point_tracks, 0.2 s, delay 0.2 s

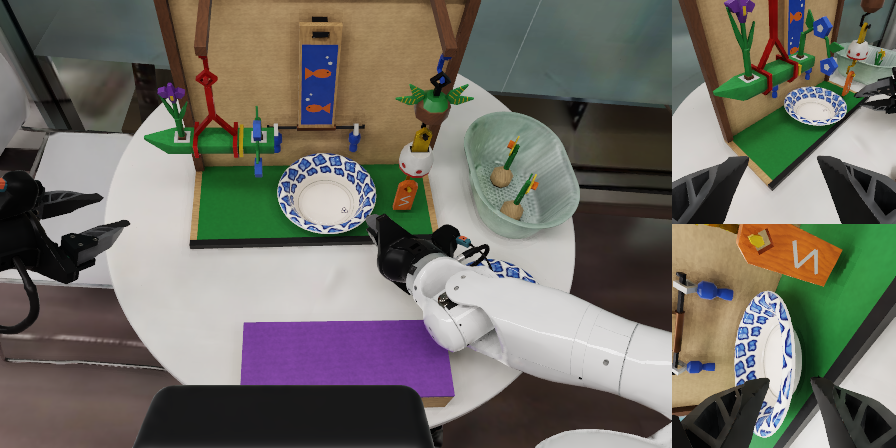R 61 9 913, -37 -41 83, 36 76 54, 26. L -287 -15 694, 54 -30 79, 76 57 -31, 45. Camera 847, 6 -53 -84
0: (406.9, 263.7, 0.813)
1: (368.0, 218.7, 0.901)
2: (377.0, 239.9, 0.926)
10: (12.6, 243.1, 0.600)
11: (124.7, 226.5, 0.684)
12: (91.7, 197.5, 0.704)

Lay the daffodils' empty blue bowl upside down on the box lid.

0: (406.8, 263.8, 0.813)
1: (367.9, 218.6, 0.901)
2: (377.1, 240.0, 0.926)
10: (5.2, 241.9, 0.597)
11: (119.0, 225.9, 0.681)
12: (86.2, 196.4, 0.702)
